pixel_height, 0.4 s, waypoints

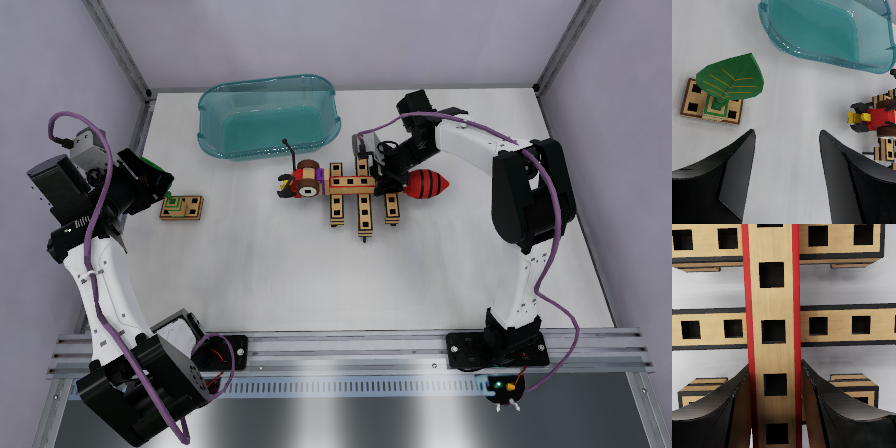R 88 796 531, -68 73 -2, -2 1 100, 31. L -353 649 447, 12 43 90, 88 -46 10, 51. Camera 872, -1 88 48, 100 1 0

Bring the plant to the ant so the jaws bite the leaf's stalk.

R377186076500500500486 L145196195523506546501
